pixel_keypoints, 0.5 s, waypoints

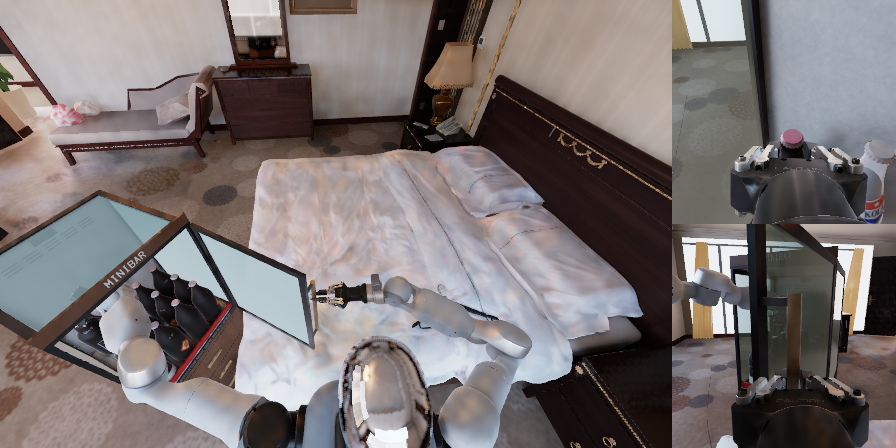R -80 259 922, -99 9 9, 0 -72 70, 17. L -979 359 970, -84 38 38, 0 -71 71, 30. Camera 1261, 1 -70 -72

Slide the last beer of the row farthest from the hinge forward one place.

R512604500478612507478603494 L253629492239638481235645504
